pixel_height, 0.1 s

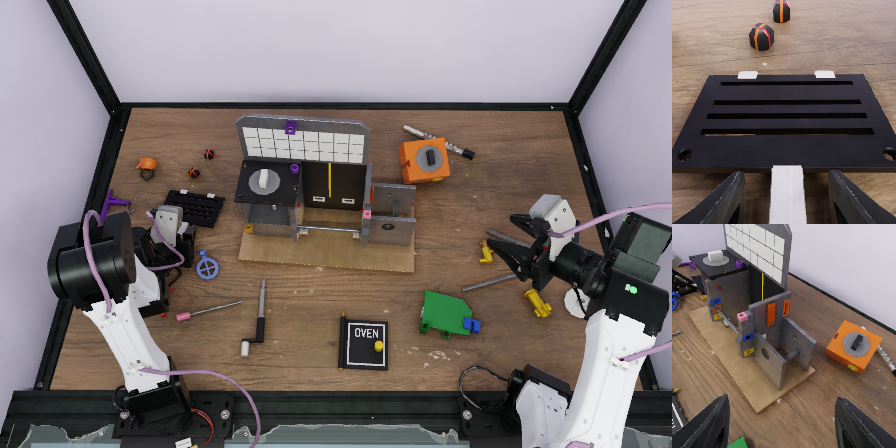R 272 696 402, -64 35 68, 70 -10 71, 52. L -327 967 564, 17 43 89, 98 -2 -18, 43. Camera 979, 1 86 51, 100 -1 0

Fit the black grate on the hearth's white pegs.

R501242268490500506501 L183229013500500500499
